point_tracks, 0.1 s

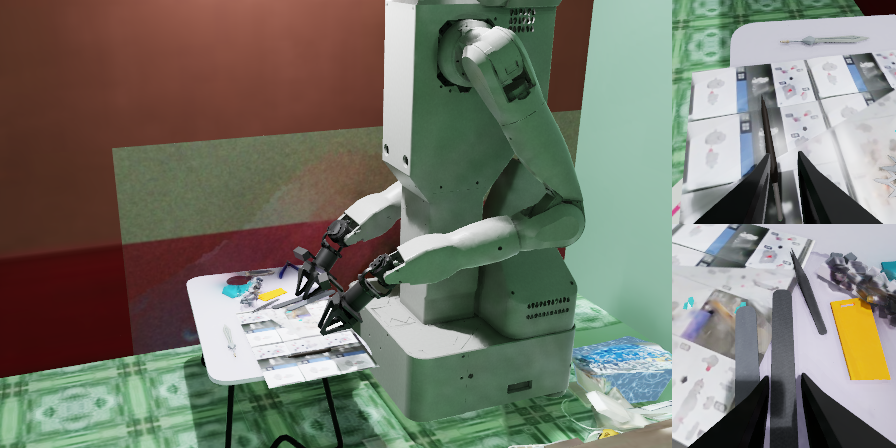R -95 200 2114, -54 82 -19, -65 -26 71, 28. L -30 254 1819, -73 67 15, -14 -35 93, 24. Camera 926, 0 -94 -34
0: (325.4, 259.4, 2.137)
1: (307.7, 297.3, 2.096)
2: (297.2, 291.7, 2.131)
10: (359.6, 295.7, 1.800)
11: (322.6, 323.7, 1.839)
12: (324.8, 332.5, 1.798)

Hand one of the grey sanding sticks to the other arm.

0: (325.4, 259.8, 2.137)
1: (306.7, 297.2, 2.101)
2: (298.5, 292.8, 2.128)
10: (354.8, 292.8, 1.777)
11: (318.7, 318.4, 1.830)
12: (317.6, 327.7, 1.783)
